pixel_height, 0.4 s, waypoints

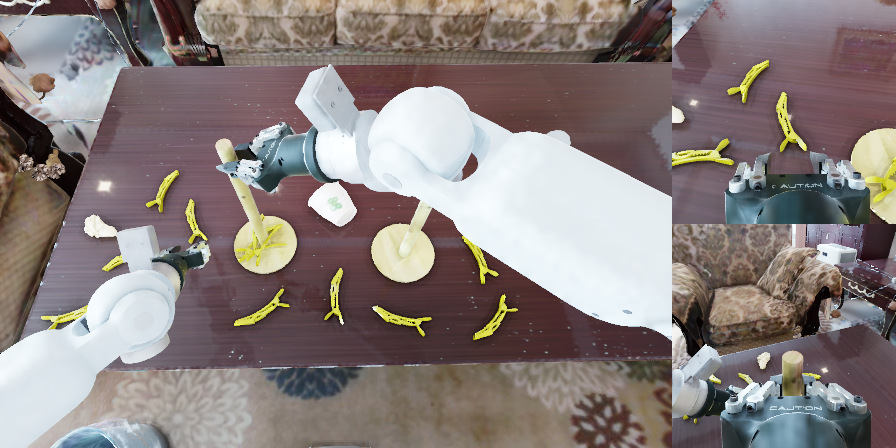R -156 410 305, -81 50 30, 34 0 94, 22. L -295 669 285, -14 76 63, 98 0 22, 50. Camera 707, 1 89 45, 100 -1 0

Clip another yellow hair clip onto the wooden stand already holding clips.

R226162297500500500487 L197242014500501500501
